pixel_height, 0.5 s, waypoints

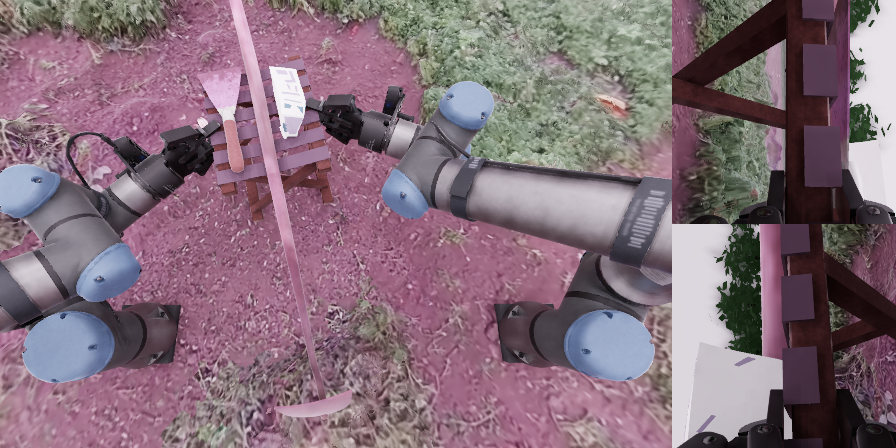R -50 493 388, -92 0 38, 0 100 1, 27. L -246 496 336, 71 0 70, 0 -100 0, 27. Camera 750, 0 96 27, 100 0 0

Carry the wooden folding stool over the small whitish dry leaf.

R240062260500497500473 L146086255500496500473
